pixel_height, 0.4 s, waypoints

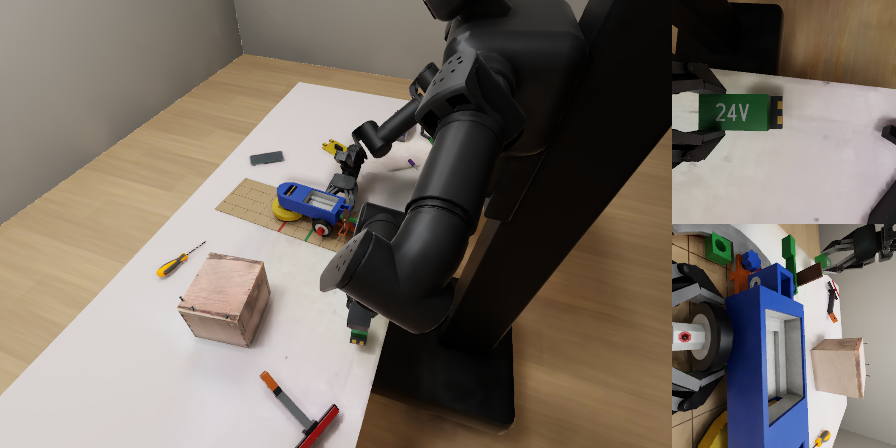R -1 814 829, -33 48 -81, -91 5 41, 72. L 70 772 433, 0 100 0, -98 0 22, 40. Camera 851, 0 73 68, 100 0 0

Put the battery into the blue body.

R335210037500500500459 L358301101506452501460
